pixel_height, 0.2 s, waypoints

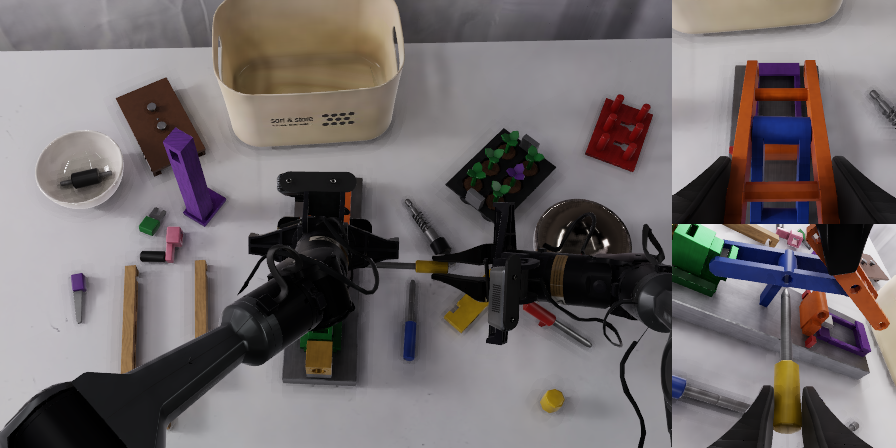R 131 886 389, -85 44 29, 4 -49 87, 15. L -11 848 423, 4 76 65, 100 -1 -5, 52. Camera 968, 0 89 45, 100 0 0

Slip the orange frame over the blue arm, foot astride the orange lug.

R445268082500500500485 L323244108498499501458
